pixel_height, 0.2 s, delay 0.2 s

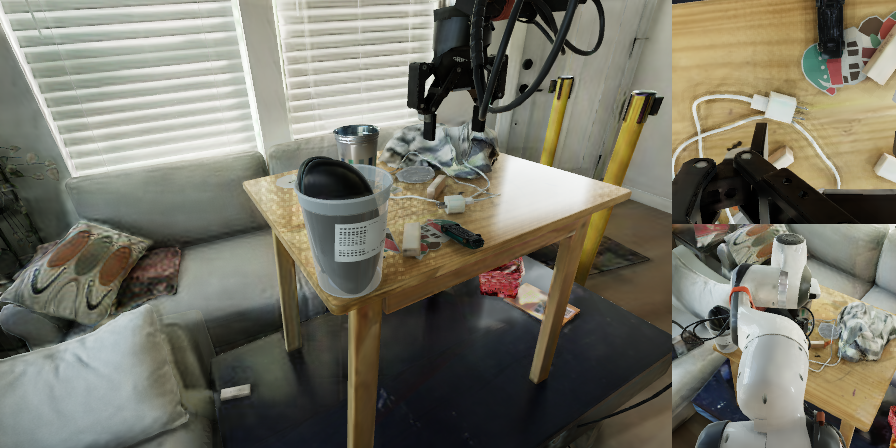R 165 140 513, 0 100 -4, -94 -1 -33, 80. Camera 284, -3 48 88, 100 7 0

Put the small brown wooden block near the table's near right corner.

R429165106473535497483
